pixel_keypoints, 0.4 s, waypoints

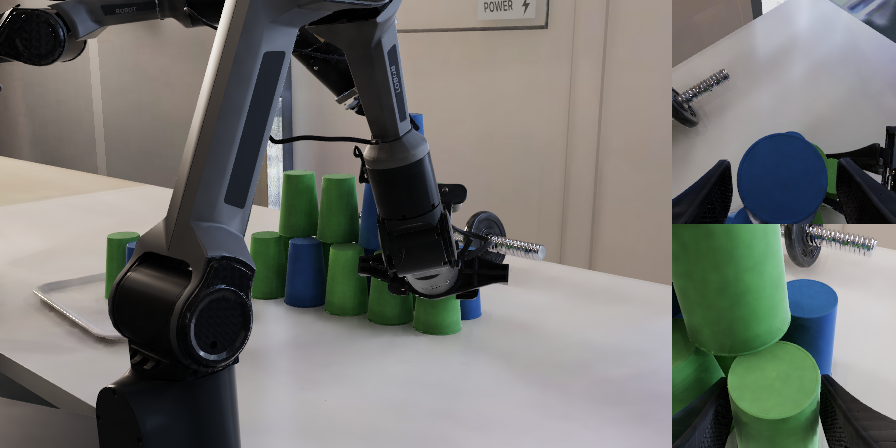R 122 66 918, 21 24 95, 97 5 -23, 49. L 80 -122 939, 73 65 20, 8 21 -97, 59. Camera 321, 0 -98 -21

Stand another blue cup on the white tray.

R592554500575580499629586501 L496249501574353506564346496
